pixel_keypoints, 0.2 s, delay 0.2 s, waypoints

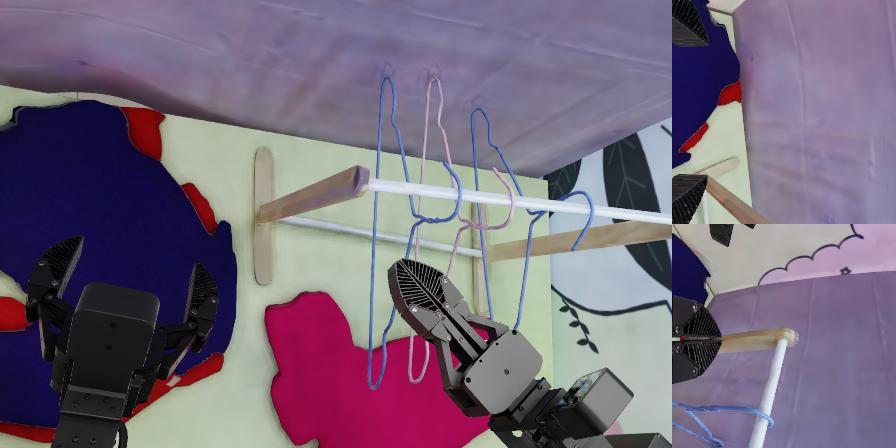R 66 49 573, -65 -74 16, 73 -56 39, 0. L -195 26 568, -6 -64 76, 93 25 28, 105. Camera 923, 34 -20 -92

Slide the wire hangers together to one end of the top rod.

R647711501558581501572564501
